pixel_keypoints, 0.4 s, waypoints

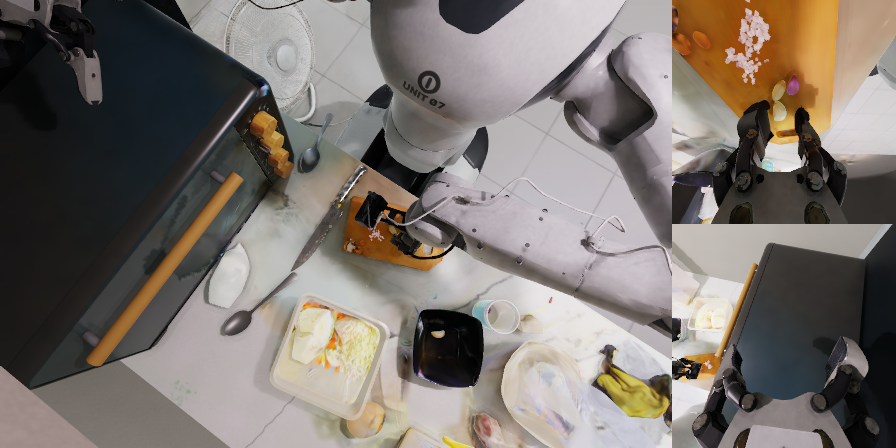R -334 -153 372, -29 87 41, -94 -33 4, 120. L 165 27 753, 0 19 98, 49 -85 16, 32. Camera 771, 0 -19 -98

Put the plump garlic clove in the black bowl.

L584503500573512497569523504
